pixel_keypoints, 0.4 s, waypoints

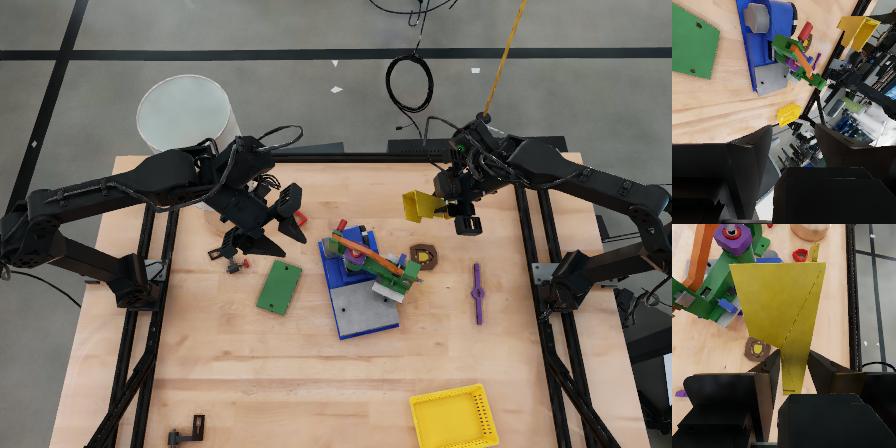R 215 -43 989, -49 30 82, -10 -95 29, 28. L -80 39 825, 66 56 50, 75 -48 -45, 45. Camera 1049, -1 -40 -92

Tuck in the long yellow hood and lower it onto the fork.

R638456472587491458583478445 L425445492488498492459538462
